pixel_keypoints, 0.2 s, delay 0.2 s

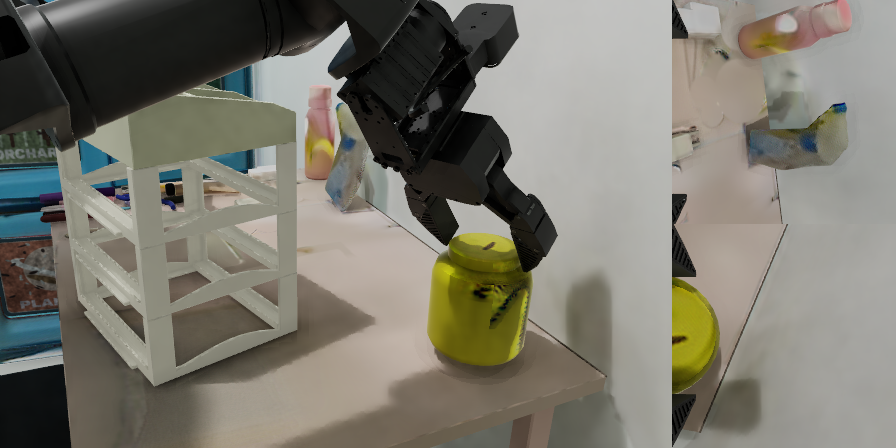R 157 26 632, 40 58 71, 73 26 -63, 87. L -198 -160 1033, 78 47 42, 24 39 -89, 108. Camera 374, 2 -93 -37

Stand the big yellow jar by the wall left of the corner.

R626423497628519478686547519
